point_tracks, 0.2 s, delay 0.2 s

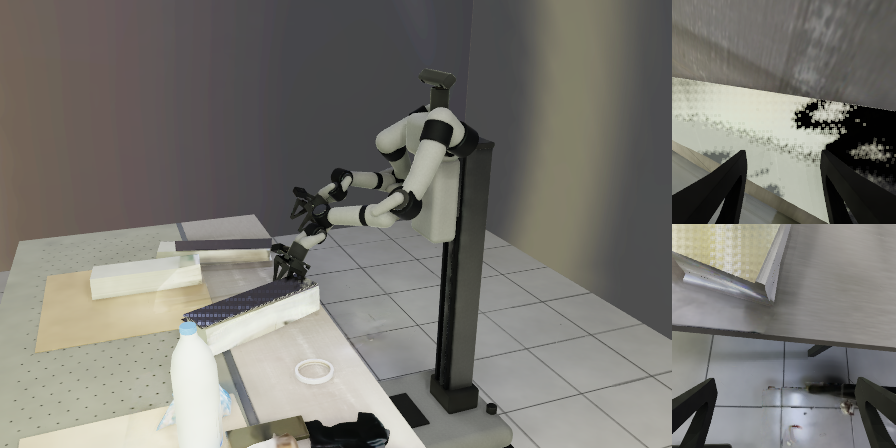R -141 -4 2284, -73 68 11, -37 -52 78, 89. L -170 184 1950, -47 88 -4, 65 37 66, 45. Base. Camera 868, 0 -94 -34
0: (321.0, 200.3, 2.271)
1: (302.1, 230.7, 2.241)
2: (292.5, 215.2, 2.326)
10: (299.3, 249.1, 1.956)
11: (288.6, 286.5, 1.972)
12: (273.7, 279.9, 1.929)
base: (0.000, 0.000, 0.000)

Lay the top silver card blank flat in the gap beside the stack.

0: (321.1, 200.3, 2.271)
1: (302.1, 230.7, 2.241)
2: (292.5, 215.3, 2.326)
10: (309.4, 245.4, 1.984)
11: (298.4, 282.0, 2.002)
12: (283.6, 275.2, 1.961)
